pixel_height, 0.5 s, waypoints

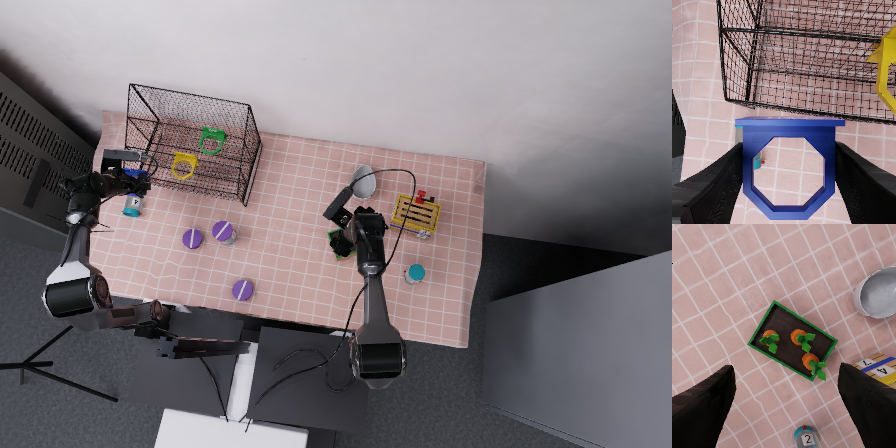R 41 1007 287, -12 97 21, 61 -9 78, 76. L -552 1024 436, -3 90 43, 100 7 -7, 64. Camera 1212, 1 96 29, 100 -1 0

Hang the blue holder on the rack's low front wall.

R379249168486489479499 L149181172495515493459
